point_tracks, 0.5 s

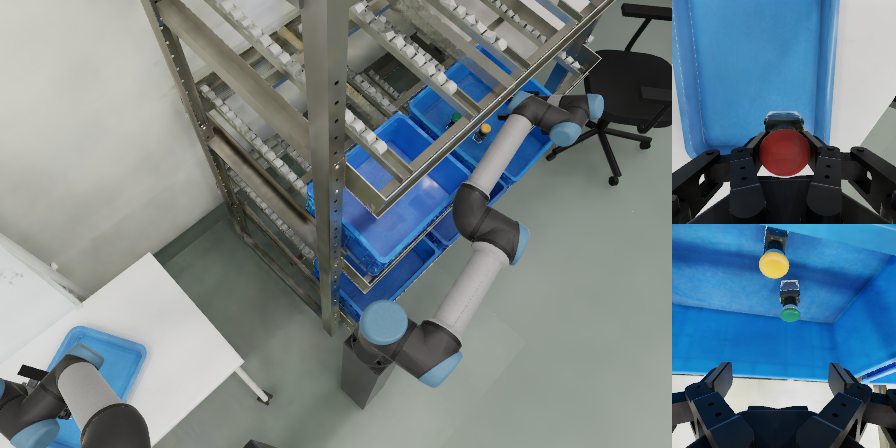R 583 -401 1590, -69 -16 70, -55 76 -36, 85. L -726 484 1197, 0 47 88, 97 23 -12, 31. Camera 1476, 0 -47 -88
0: (539.5, 107.6, 1.505)
1: (510.9, 98.1, 1.609)
2: (498.4, 118.2, 1.571)
10: (30.1, 404.5, 1.091)
11: (66.1, 412.7, 1.194)
12: (48.5, 407.3, 1.200)

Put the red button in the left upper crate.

0: (539.5, 107.6, 1.506)
1: (510.9, 98.1, 1.609)
2: (498.4, 118.3, 1.571)
10: (63.4, 351.5, 1.132)
11: (88.7, 365.9, 1.232)
12: (83.3, 362.1, 1.237)
